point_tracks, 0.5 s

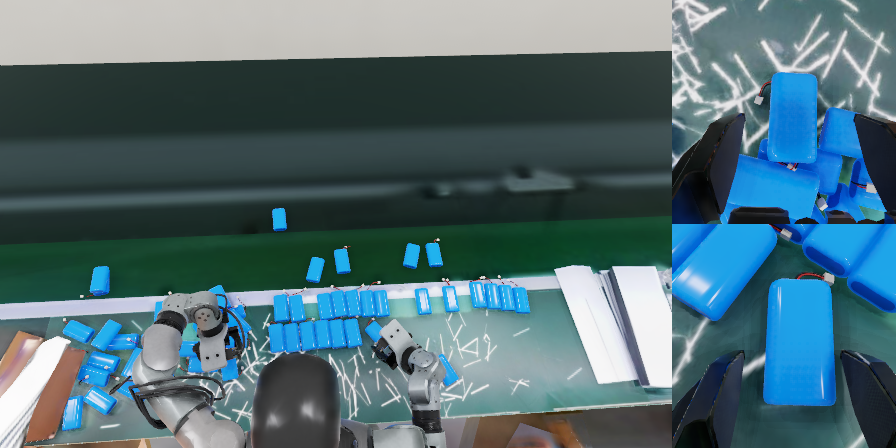R 117 290 1028, -49 -10 87, 75 -56 35, 51. L -258 313 951, 8 83 55, -97 19 -15, 64. Camera 1048, 2 -50 -87
0: (414.4, 359.4, 0.924)
1: (372.7, 350.3, 1.015)
2: (393.0, 331.3, 1.040)
10: (210.7, 323.9, 0.884)
11: (205.0, 364.7, 0.944)
12: (241.8, 355.9, 0.957)

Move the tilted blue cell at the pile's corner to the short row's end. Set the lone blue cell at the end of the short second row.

0: (432.8, 363.0, 0.867)
1: (388.2, 353.6, 0.962)
2: (410.4, 334.1, 0.986)
10: (210.7, 323.2, 0.884)
11: (205.6, 363.9, 0.944)
12: (242.0, 354.8, 0.957)
